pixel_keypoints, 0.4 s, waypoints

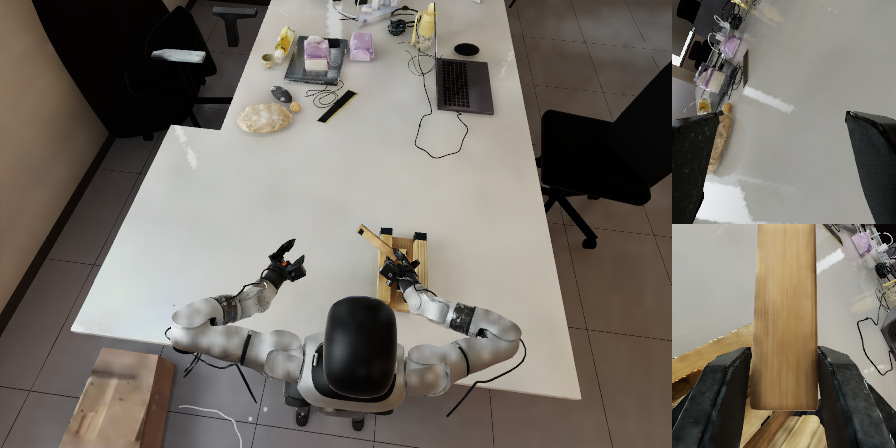R 153 84 1029, -29 -61 74, 53 -75 -41, 26. L -103 68 1003, 47 -61 64, 37 79 48, 51. Camera 1057, 3 -52 -86

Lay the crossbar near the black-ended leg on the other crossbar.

R575598492557558496563551510 L428589496460557501445524503
